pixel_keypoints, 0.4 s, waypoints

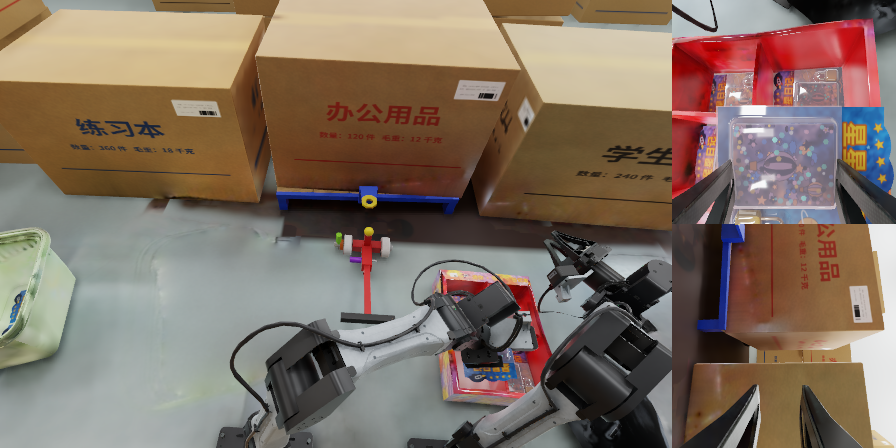R 497 38 766, -54 -66 52, 3 -63 -77, 30. L 321 248 707, 60 41 68, -4 87 -49, 67. Camera 863, 1 -62 -79

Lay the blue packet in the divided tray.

R791610452734552467749531456 L635663512655700523652664497
